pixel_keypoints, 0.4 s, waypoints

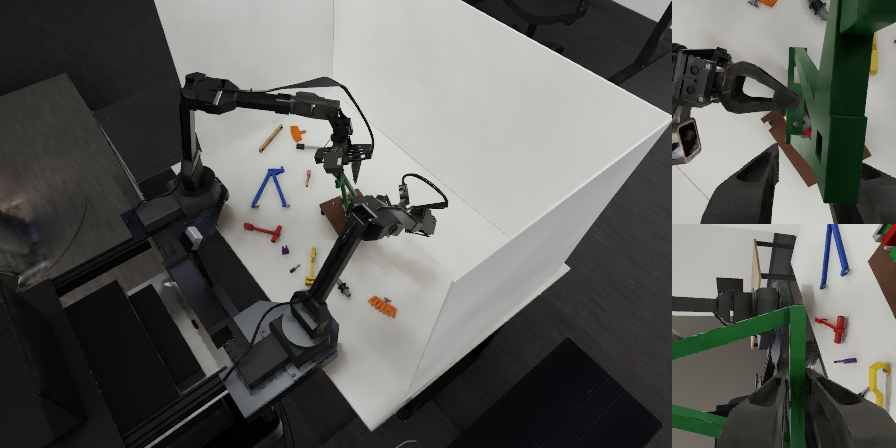R 58 -36 1302, -89 -20 42, 24 57 78, 10. L 37 -120 1242, 21 76 61, -95 2 31, 25. Camera 1231, 0 -58 -81

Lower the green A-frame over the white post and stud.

R560494500519479503521485497 L504382506507439505519439508
